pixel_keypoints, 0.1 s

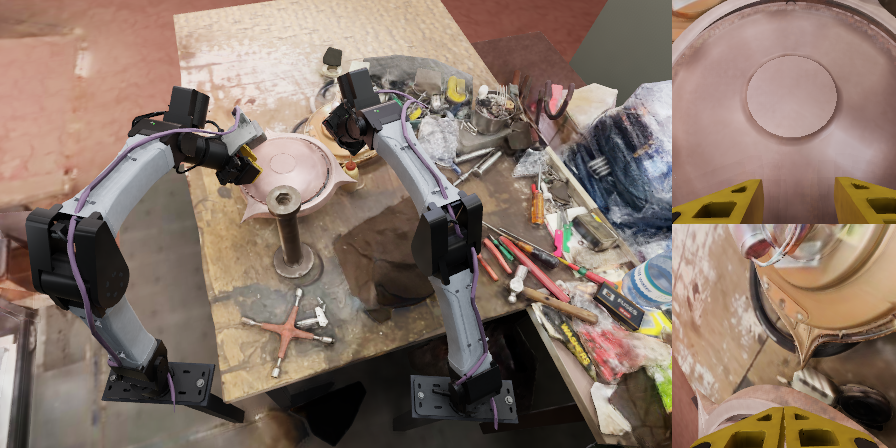R -1 -215 935, -35 -13 93, 63 70 33, 0. L -176 -127 862, 62 9 78, 46 76 -45, 32. Camera 874, 2 -50 -87

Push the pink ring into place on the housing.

R517357510496359510501369510 L371394500425427498414398502
